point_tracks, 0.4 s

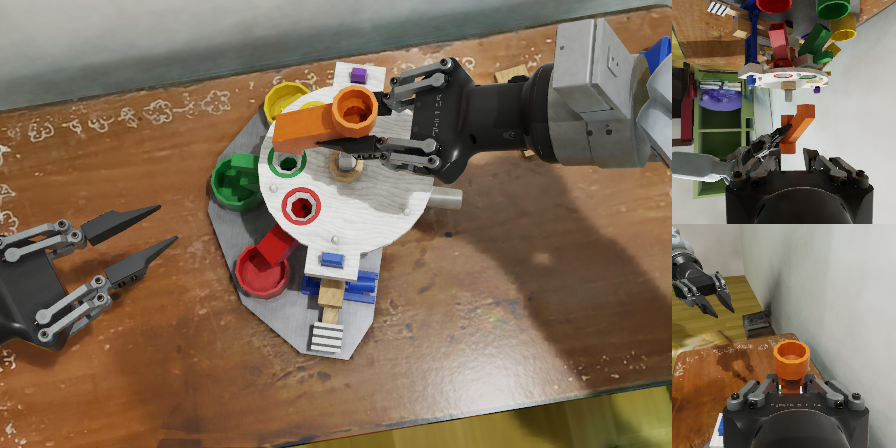R -3 -78 660, -85 0 53, 14 -97 22, 25. L -138 3 618, 86 -46 23, -51 -84 20, 27. Camera 864, -2 -23 -97
0: (469.2, 119.3, 0.597)
1: (328.1, 154.7, 0.655)
2: (336.0, 103.0, 0.665)
10: (7.0, 304.6, 0.590)
11: (141.7, 202.9, 0.623)
12: (170.1, 254.3, 0.613)

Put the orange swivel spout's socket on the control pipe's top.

0: (455.9, 123.2, 0.609)
1: (321.1, 143.3, 0.671)
2: (324.6, 120.8, 0.675)
10: (7.2, 304.9, 0.590)
11: (141.6, 202.7, 0.623)
12: (170.6, 255.2, 0.613)
